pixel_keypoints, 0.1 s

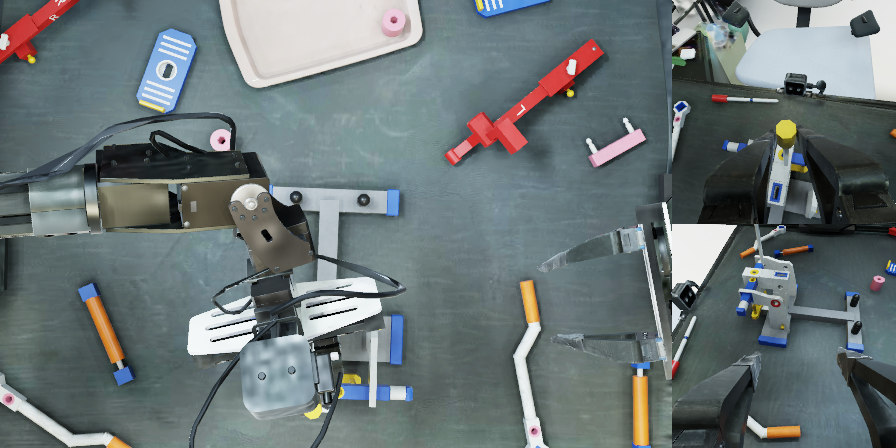R 205 72 687, -91 17 37, -16 -99 4, 58. L -21 151 638, 18 83 53, -98 21 0, 14. Camera 871, 2 -3 -100

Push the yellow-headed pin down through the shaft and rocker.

R857590500727683500712551500 L454616500471787493494780493
